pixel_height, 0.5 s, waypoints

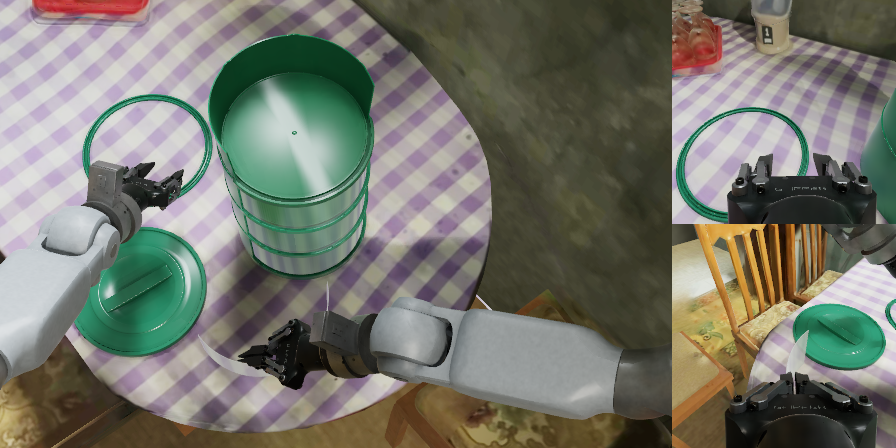R -133 1178 329, -76 64 11, 14 -1 99, 4. L -278 1223 662, 22 64 74, 96 -2 -27, 50. Camera 1317, 0 91 42, 100 0 0

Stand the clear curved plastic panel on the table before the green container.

R247370076499501500496 L167169094500500500499
